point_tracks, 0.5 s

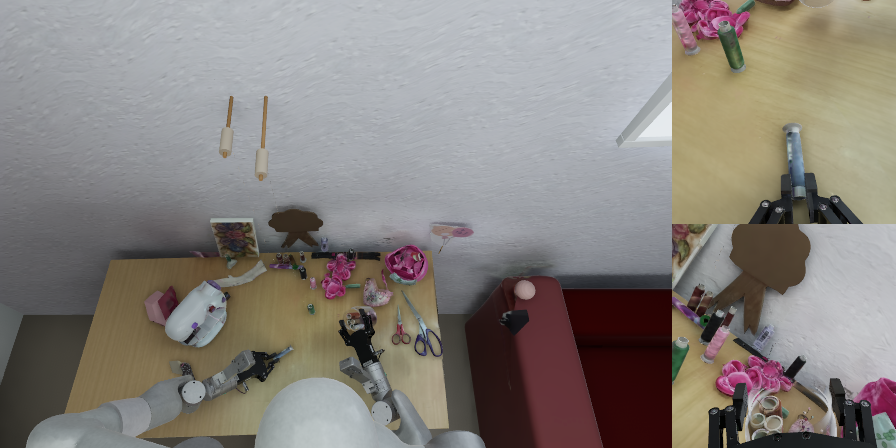R 48 275 1210, -35 -84 42, 77 -51 -37, 66. L -187 404 1260, 75 -20 63, 54 74 -40, 11. Camera 1314, -1 -48 -88
0: (368.9, 360.1, 1.160)
1: (341.2, 325.9, 1.227)
2: (364.7, 313.1, 1.194)
10: (237.7, 375.9, 1.184)
11: (276.0, 363.2, 1.254)
12: (271.1, 354.3, 1.266)

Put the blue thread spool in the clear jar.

0: (368.9, 360.1, 1.160)
1: (344.1, 324.3, 1.222)
2: (361.7, 314.7, 1.198)
10: (239.6, 370.0, 1.144)
11: (276.1, 358.4, 1.227)
12: (272.8, 352.5, 1.235)
